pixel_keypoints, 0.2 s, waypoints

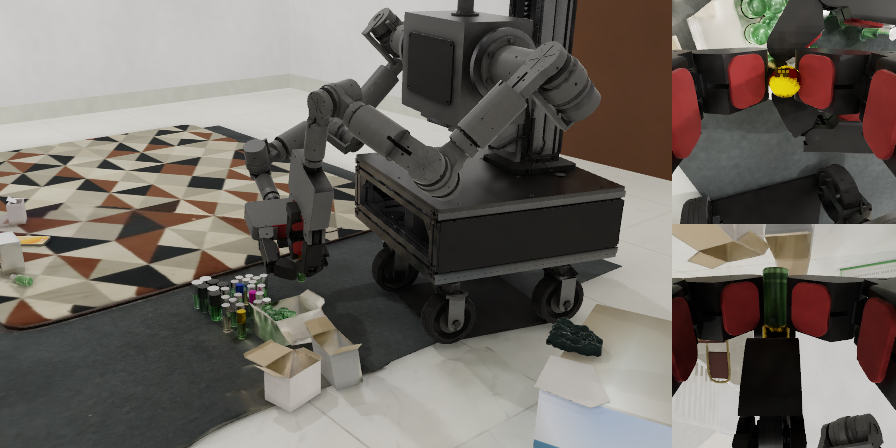R -77 124 1863, 32 61 -72, 94 -12 32, 2. L -87 98 1860, -12 78 62, -28 -62 73, 3. Camera 947, 0 -94 -34

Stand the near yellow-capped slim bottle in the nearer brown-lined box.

R456532503466578505471577503 L470505502464558501465564503
